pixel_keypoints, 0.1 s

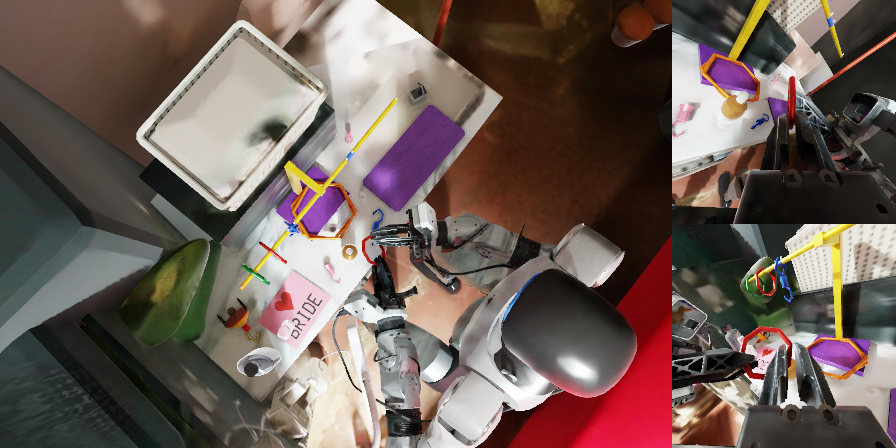R 75 24 1038, -100 5 1, -4 -89 44, 7. L 81 71 1030, -15 -92 37, 65 -37 -66, 5. Camera 1170, 0 -14 -99

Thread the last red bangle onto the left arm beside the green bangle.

R603514500540534497539506502 L555651500547554501539559497
